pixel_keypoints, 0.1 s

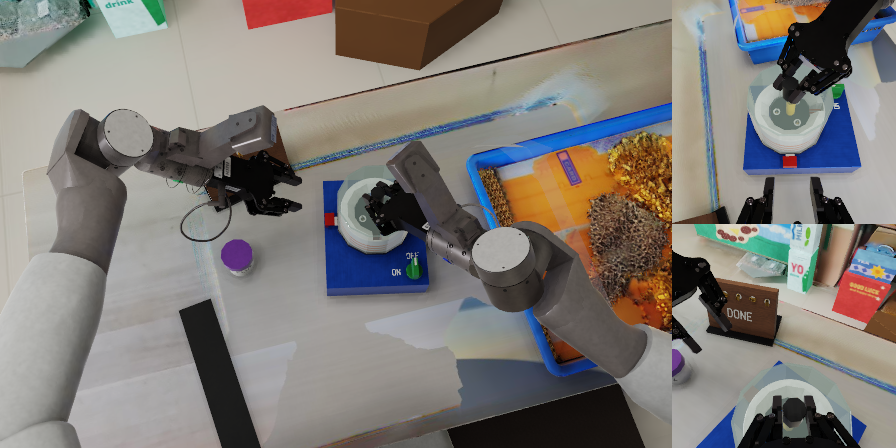R 59 -43 911, -55 -36 75, 74 -63 24, 21. L -63 -45 898, 77 22 60, 2 93 -36, 33. Camera 985, 0 -36 -93

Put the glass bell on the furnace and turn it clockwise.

R591508499534465504545453499 L384420500456481499457427501
